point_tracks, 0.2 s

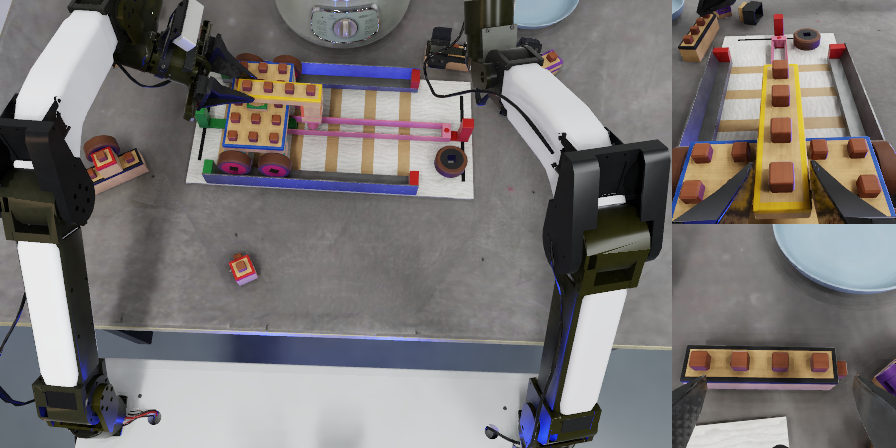R 231 -284 870, 13 -40 91, 99 15 -7, 87. L -133 -206 805, 87 23 43, -8 93 -35, 31. Camera 795, -1 -35 -94
0: (487.0, 59.4, 0.761)
1: (444.5, 46.1, 0.874)
2: (510.4, 54.5, 0.866)
10: (167.8, 58.7, 0.753)
11: (245.5, 102.4, 0.796)
12: (250.0, 73.8, 0.814)

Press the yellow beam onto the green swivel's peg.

0: (486.9, 59.4, 0.762)
1: (444.1, 46.1, 0.874)
2: (510.5, 54.6, 0.867)
10: (167.8, 59.9, 0.757)
11: (246.0, 95.2, 0.807)
12: (247.7, 84.2, 0.814)
